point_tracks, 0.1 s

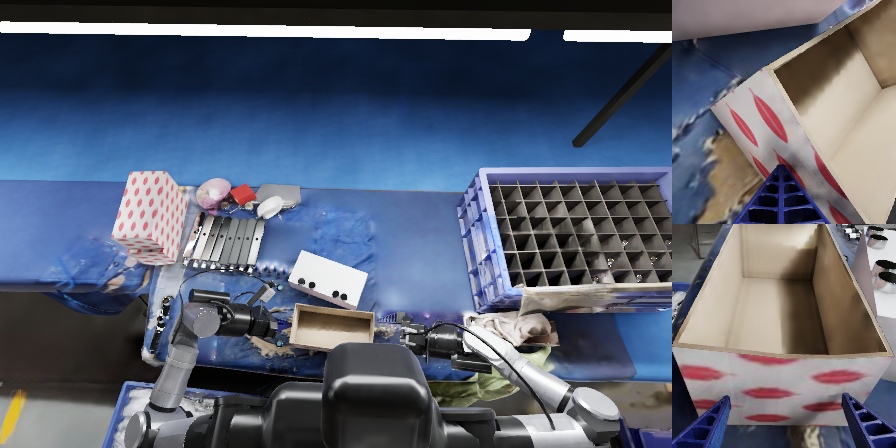R 119 328 1040, -92 2 39, 12 -93 36, 73. L -137 301 1049, 76 20 62, 55 30 -78, 0. Camera 1132, -1 -44 -90
0: (416.6, 338.3, 0.994)
1: (374.5, 350.6, 1.023)
2: (377.2, 318.2, 1.057)
10: (254.1, 323.4, 0.975)
11: (291.8, 326.0, 1.042)
12: (288.8, 322.6, 1.057)

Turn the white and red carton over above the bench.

0: (416.8, 338.4, 0.993)
1: (374.7, 350.7, 1.023)
2: (377.2, 318.5, 1.055)
10: (254.2, 323.9, 0.974)
11: (291.8, 326.3, 1.041)
12: (288.8, 322.8, 1.056)
